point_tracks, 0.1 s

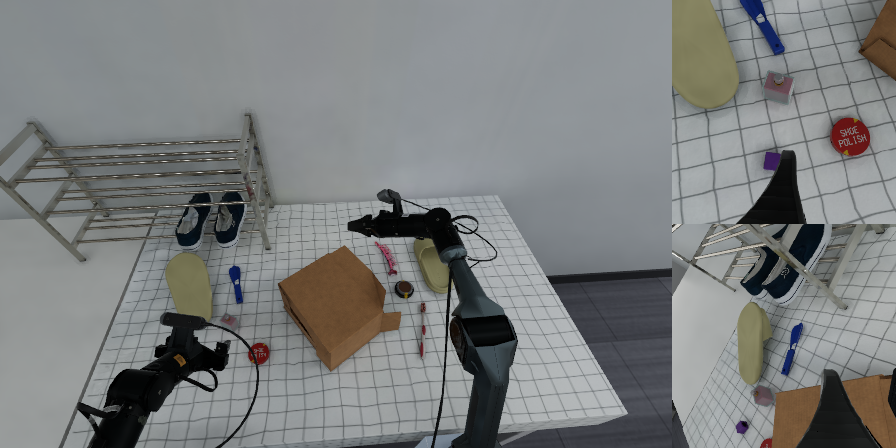R 51 7 862, -85 2 53, 53 8 84, 33. L -281 264 719, 9 5 99, 99 10 -9, 77. Camera 926, 1 -67 -74
0: (398.4, 225.5, 0.799)
1: (350.4, 225.8, 0.840)
2: (360.0, 227.2, 0.884)
10: (177.6, 364.6, 0.600)
11: (230.0, 346.7, 0.714)
12: (187.8, 340.7, 0.723)

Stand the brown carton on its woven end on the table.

0: (399.8, 227.7, 0.819)
1: (352.7, 224.2, 0.858)
2: (361.7, 226.7, 0.904)
10: (171.9, 369.0, 0.595)
11: (223.6, 351.7, 0.712)
12: (180.1, 347.3, 0.717)
